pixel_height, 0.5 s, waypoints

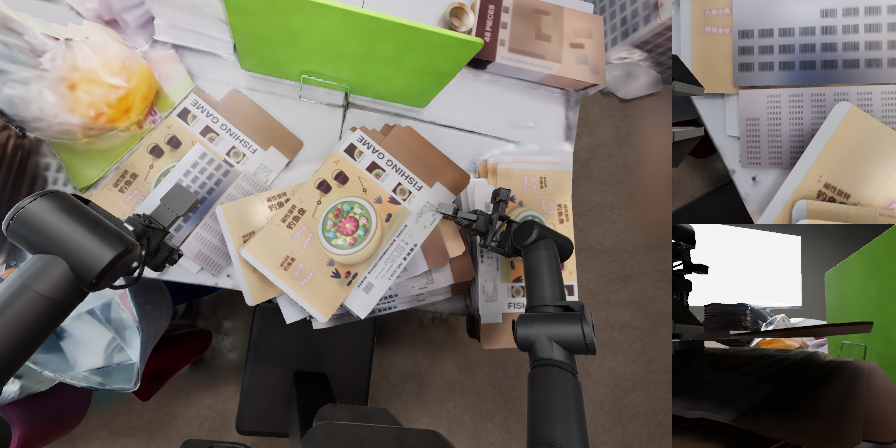R 429 799 148, -92 7 38, 6 100 -3, 4. L -243 742 30, 0 100 0, 80 0 -59, 24. Camera 939, 16 98 13, 99 -17 0

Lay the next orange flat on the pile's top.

R439209130486500465527 L169250197500500500501
